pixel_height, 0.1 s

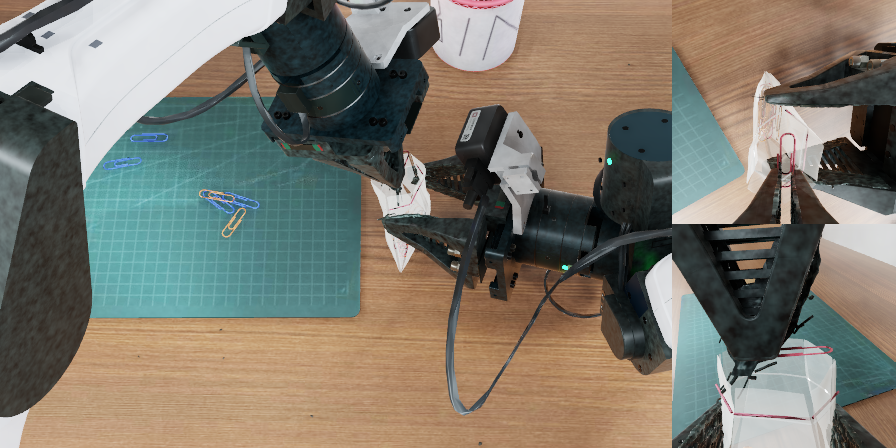R 37 645 390, -92 19 35, 36 2 93, 48. L 18 600 391, 37 93 -7, 86 -37 -35, 7. Camera 715, -3 87 50, 100 3 0

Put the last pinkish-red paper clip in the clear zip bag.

R412202070500500500495 L387177108498502501513
